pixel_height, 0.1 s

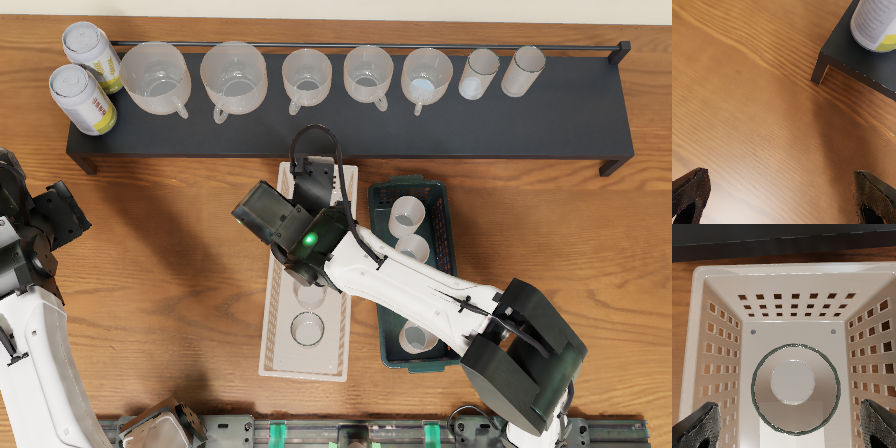R -16 818 289, 1 82 57, 100 1 -4, 68. L -373 710 244, -33 77 55, 86 0 52, 70. Camera 928, 3 95 31, 100 -3 0

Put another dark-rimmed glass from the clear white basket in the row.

R313213098498500498501 L038214218500500500499
